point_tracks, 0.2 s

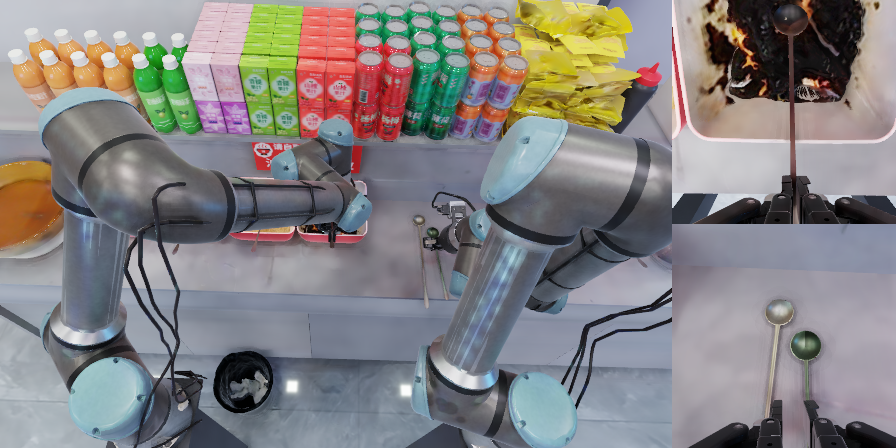R 281 63 1150, -11 20 97, 99 -2 12, 20. L -10 32 1087, -3 75 67, 100 3 2, 7. Camera 1052, 3 -56 -83
0: (454.3, 239.4, 1.033)
1: (430.5, 246.8, 1.148)
2: (444.5, 246.4, 1.152)
10: (333.3, 200.5, 1.007)
11: (337.2, 236.5, 1.087)
12: (327.0, 236.2, 1.086)

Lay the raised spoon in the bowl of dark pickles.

0: (454.3, 241.4, 1.035)
1: (432.0, 248.3, 1.150)
2: (445.9, 247.7, 1.154)
10: (333.2, 200.5, 1.007)
11: (335.8, 236.5, 1.087)
12: (328.2, 236.3, 1.087)
